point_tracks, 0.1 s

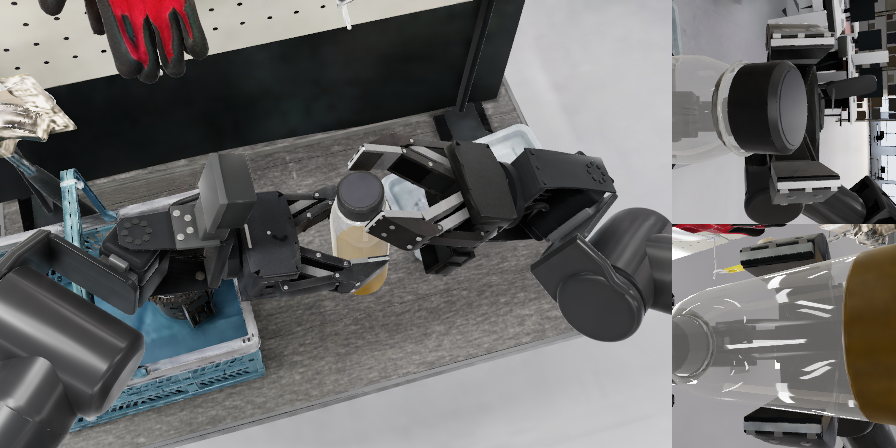R 31 -29 608, -86 -3 -51, 22 88 -43, 56. L 28 11 695, 94 -9 34, 23 88 -41, 54. Camera 921, 0 -43 -90
0: (487.0, 195.0, 0.669)
1: (363.2, 149.3, 0.624)
2: (386.3, 229.5, 0.592)
10: (239.1, 248.9, 0.655)
11: (376.2, 272.4, 0.680)
12: (356.5, 201.6, 0.710)

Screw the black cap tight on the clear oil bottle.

0: (482.7, 188.7, 0.670)
1: (358.2, 146.5, 0.623)
2: (384.3, 226.4, 0.591)
10: (239.3, 248.9, 0.654)
11: (370.7, 251.9, 0.689)
12: (362.1, 221.0, 0.702)
